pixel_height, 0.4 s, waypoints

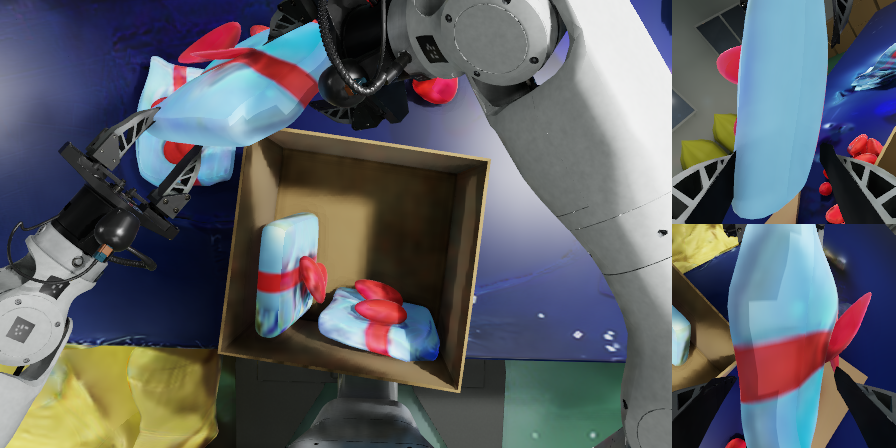R -80 622 140, -70 71 -2, -49 -45 75, 81. L -210 661 92, 61 19 77, 56 59 -58, 56. Camera 1098, -6 100 -2, 100 6 0

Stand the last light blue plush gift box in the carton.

R291075470500499499437 L180126437501500500491
